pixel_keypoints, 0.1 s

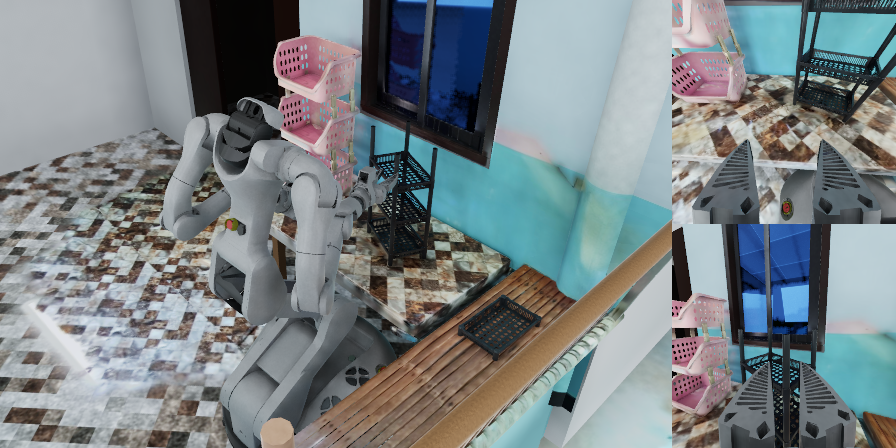R 183 -172 2068, 49 -44 75, 87 28 -41, 49. L -101 -23 2301, 50 30 81, 71 40 -58, 119. Base. Camera 1469, 0 -83 -56

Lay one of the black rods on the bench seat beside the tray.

R538446501543421502564429500 L457476500486501502463482499 B500500500
